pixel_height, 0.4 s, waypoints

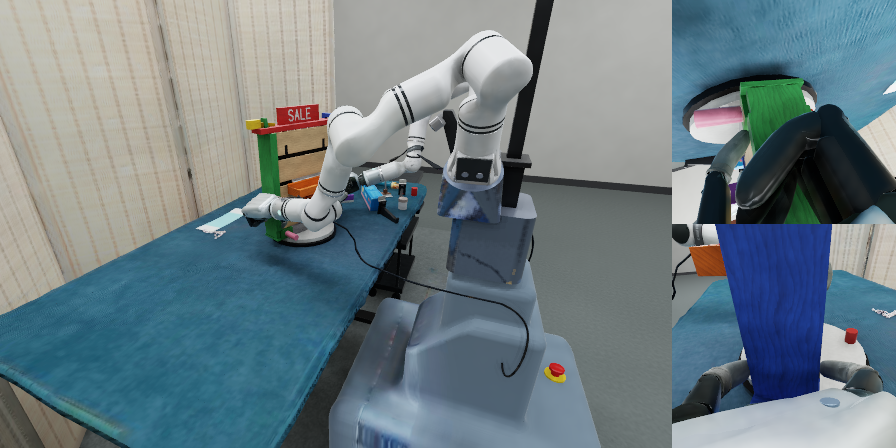R -23 399 1131, -51 25 -83, -84 5 53, 61, tips -4 85 134, -14 136 153, -15 87 76, -34 79 72, -51 80 66. L -190 405 957, 20 66 73, -85 -26 47, 64, tips 5 81 136, 19 138 152, 21 87 84, 37 78 73, 54 80 67. Camera 486, 0 40 92, 100 1 0

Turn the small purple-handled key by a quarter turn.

R330199087500500500494t500499501i500498500 L273221083501500500492r500500500
